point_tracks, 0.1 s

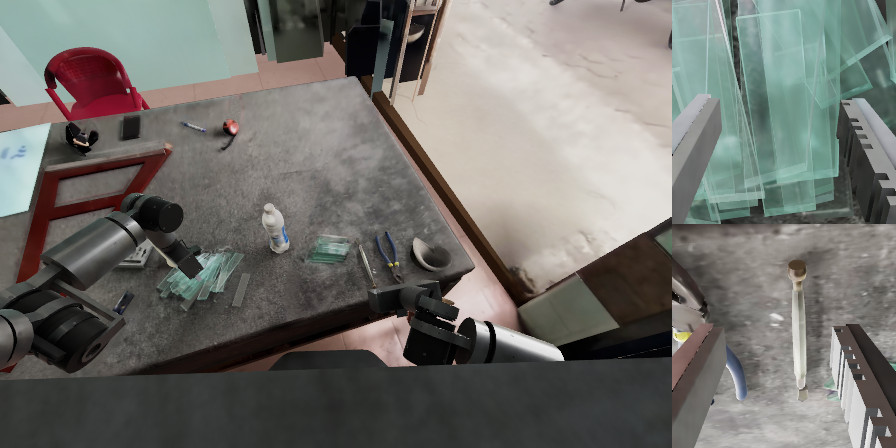R 140 177 768, -11 13 99, -98 15 -13, 30. L -418 147 854, 5 63 77, 78 46 -42, 36. Base. Camera 849, 2 -55 -83
0: (404.2, 295.7, 0.649)
1: (397.9, 288.9, 0.771)
2: (379.8, 292.4, 0.764)
10: (174.7, 251.2, 0.762)
11: (199.6, 279.1, 0.843)
12: (188.8, 269.0, 0.866)
base: (0.000, 0.000, 0.000)

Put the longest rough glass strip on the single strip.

0: (404.1, 295.7, 0.649)
1: (397.8, 289.0, 0.771)
2: (379.7, 292.4, 0.764)
10: (175.7, 252.1, 0.767)
11: (200.2, 279.7, 0.848)
12: (189.7, 269.7, 0.872)
base: (0.000, 0.000, 0.001)
